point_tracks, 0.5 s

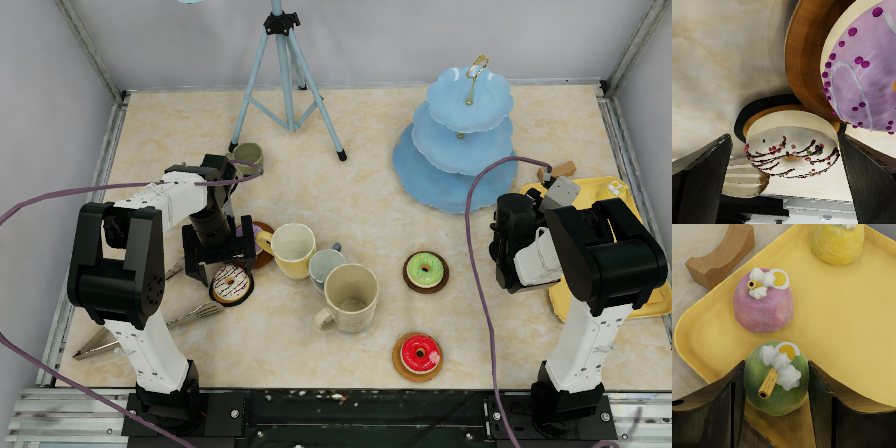R 417 -11 1077, 69 -45 56, 70 59 -39, 42. L -210 100 1051, 3 54 84, 98 -19 8, 79. Camera 979, -4 -49 -87
0: (516.2, 247.1, 1.010)
1: (533.6, 209.3, 1.090)
2: (560.6, 227.8, 1.065)
10: (213.5, 244.4, 0.950)
11: (252.6, 270.8, 1.055)
12: (201.5, 280.9, 1.047)

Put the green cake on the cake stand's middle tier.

0: (516.4, 246.4, 1.008)
1: (534.2, 208.7, 1.087)
2: (560.3, 226.6, 1.064)
10: (213.3, 238.8, 0.934)
11: (253.2, 266.4, 1.039)
12: (201.0, 276.6, 1.031)
